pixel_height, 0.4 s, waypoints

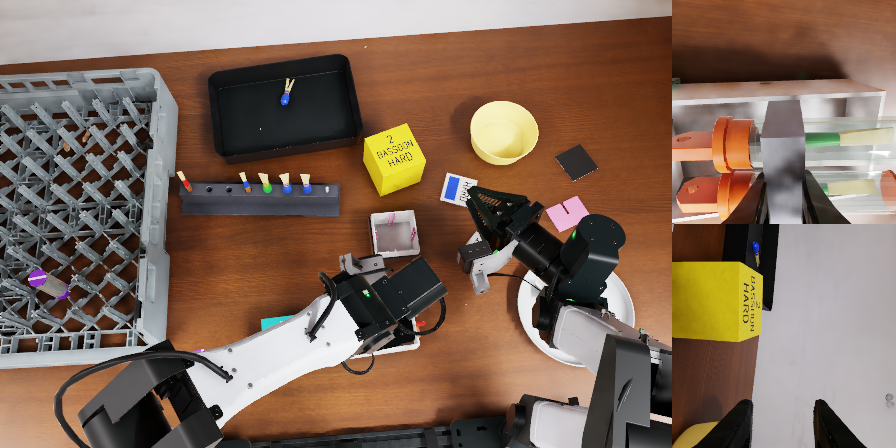R 198 766 335, -64 18 75, -11 -98 14, 30. L 54 842 159, 14 98 14, 97 -17 17, 16. Camera 915, -1 93 36, 100 1 0

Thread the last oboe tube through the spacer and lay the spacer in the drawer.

R476199149500500500499 L384324075490505493484
